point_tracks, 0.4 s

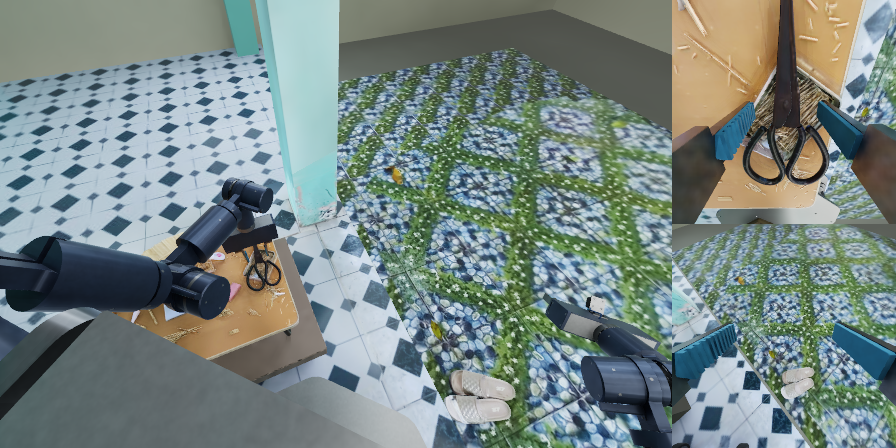R 581 202 726, 27 -12 96, 92 31 -22, 92. L -261 104 964, -1 62 78, 92 -30 25, 59. Base. Head 22 52. Camera 860, 1 -62 -79
0: (597.0, 327.0, 0.611)
1: (544.5, 296.9, 0.738)
2: (593.8, 313.5, 0.713)
10: (249.2, 233.9, 0.870)
11: (268.9, 251.6, 0.974)
12: (245.3, 259.3, 0.954)
base: (0.000, 0.000, 0.000)
head: (0.385, 0.907)

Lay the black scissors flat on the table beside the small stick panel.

0: (597.0, 327.1, 0.611)
1: (544.5, 296.9, 0.738)
2: (593.8, 313.5, 0.713)
10: (249.6, 234.9, 0.873)
11: (269.1, 252.5, 0.977)
12: (245.8, 260.1, 0.957)
base: (0.000, 0.000, 0.001)
head: (0.383, 0.906)
